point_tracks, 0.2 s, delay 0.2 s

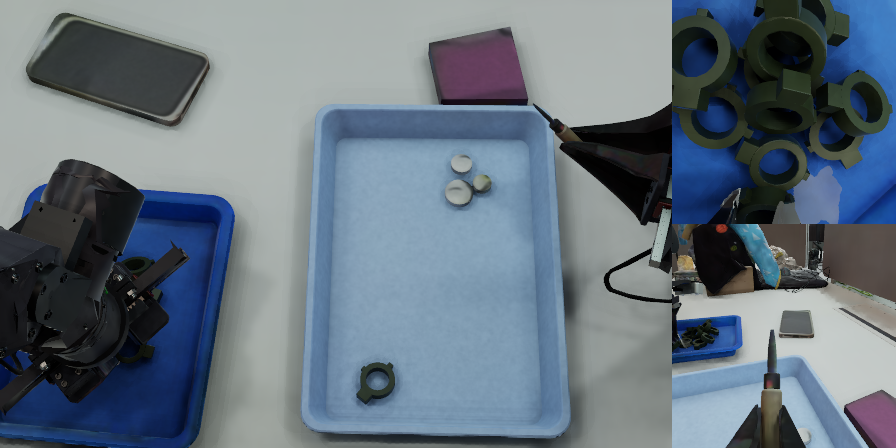R 182 -60 857, -95 -27 18, 32 -83 46, 10. L -166 92 904, 7 26 96, 75 -66 12, 26. Camera 860, -3 -46 -89
0: (743.4, 185.4, 0.836)
1: (575.8, 159.5, 0.850)
2: (584.8, 127.3, 0.864)
10: (80.0, 314.2, 0.788)
11: (146.3, 322.4, 0.907)
12: (101.4, 361.3, 0.901)

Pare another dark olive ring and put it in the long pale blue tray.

0: (743.2, 185.5, 0.836)
1: (577.1, 154.0, 0.853)
2: (583.2, 132.6, 0.862)
10: (69.3, 302.5, 0.767)
11: (127.9, 324.4, 0.884)
12: (107.8, 341.7, 0.882)
